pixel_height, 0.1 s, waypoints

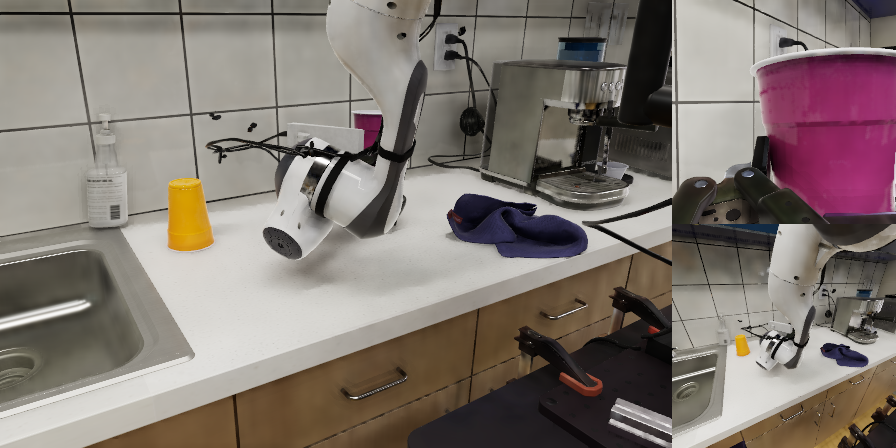R 71 204 1011, 44 -29 85, 88 -3 -47, 73. Camera 385, 0 35 94, 100 0 0

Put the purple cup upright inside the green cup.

R374143171502502502499
